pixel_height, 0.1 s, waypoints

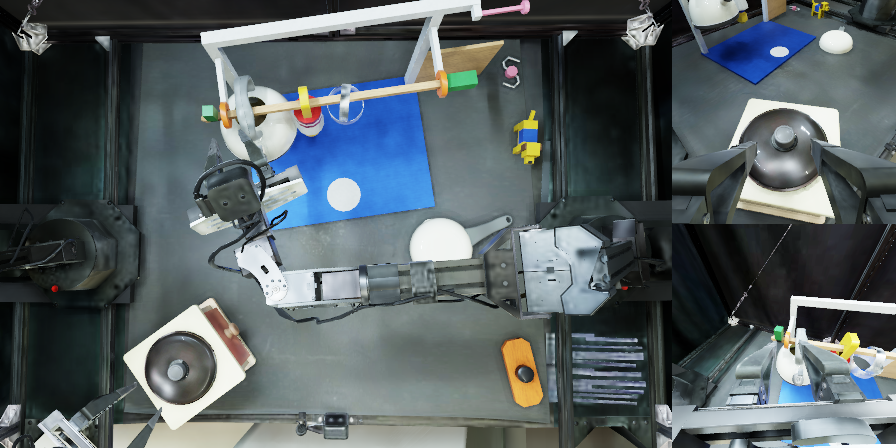R -150 599 147, -37 21 90, 92 0 38, 30. L -294 685 -225, 59 52 62, 72 1 -70, 46. Camera 870, -1 100 6, 100 1 0

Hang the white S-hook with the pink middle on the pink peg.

R250132290496502500506 L144402184502500500501
